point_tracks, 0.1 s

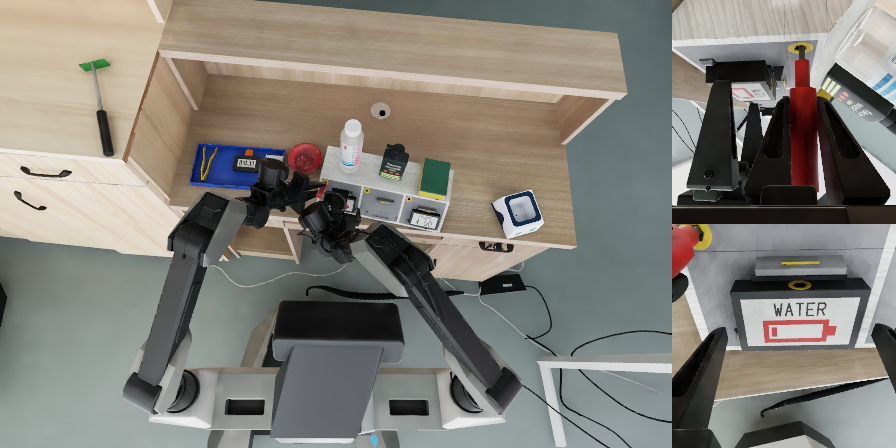R 12 -45 1045, 16 -53 83, 98 20 -7, 89. L -40 -95 1009, 76 -21 62, 20 -83 -53, 16. Camera 1018, 1 -33 -94
0: (333.0, 231.5, 0.945)
1: (321.0, 203.6, 1.048)
2: (360.0, 211.5, 1.041)
10: (282.9, 195.7, 0.935)
11: (322.3, 182.2, 1.000)
12: (319.9, 194.0, 1.019)

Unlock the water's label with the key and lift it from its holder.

0: (333.8, 230.1, 0.951)
1: (321.9, 202.5, 1.054)
2: (360.4, 210.4, 1.048)
10: (282.9, 195.5, 0.935)
11: (321.3, 184.4, 1.006)
12: (319.9, 191.0, 1.016)
